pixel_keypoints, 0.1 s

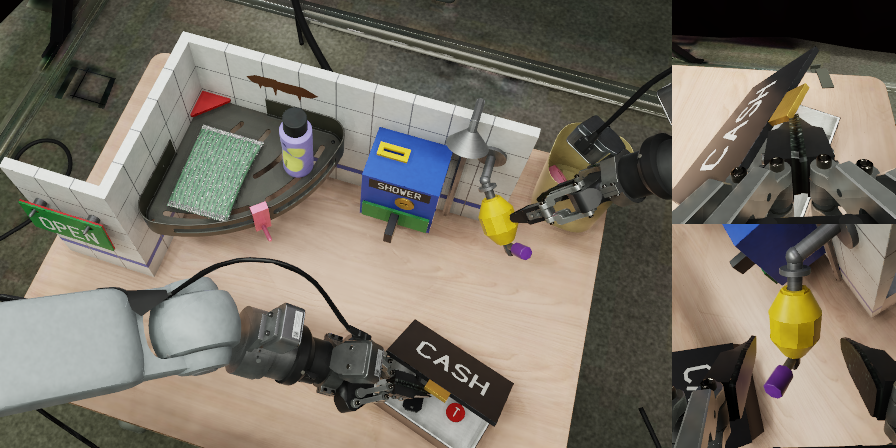R 242 -20 883, -54 22 81, 70 -41 58, 59. L 107 204 859, 85 33 41, -13 89 -44, 0. Camera 994, 0 -43 -90

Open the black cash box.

R775439500674497498711457502 L520673484604724484605700484
